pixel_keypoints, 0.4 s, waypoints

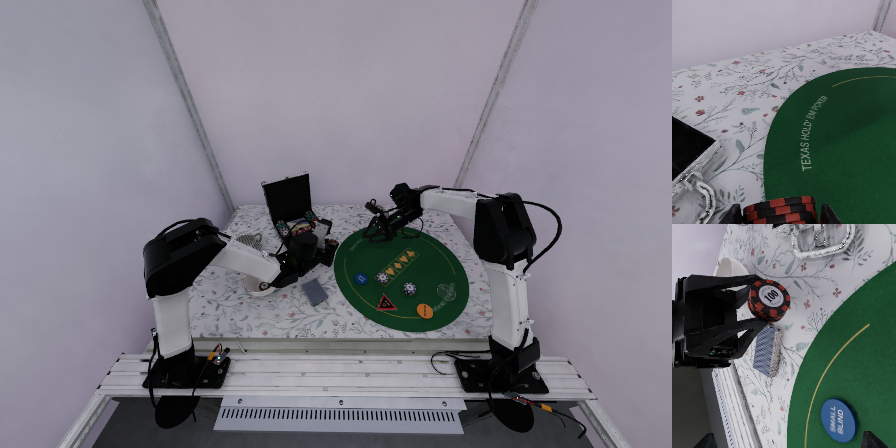R 116 49 731, -81 54 23, 43 29 86, 75. L -15 71 754, 50 -30 81, 86 30 -42, 40. Camera 651, -1 -77 -64

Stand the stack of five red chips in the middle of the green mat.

R558493503523508469530528478 L476558458510541420501529423
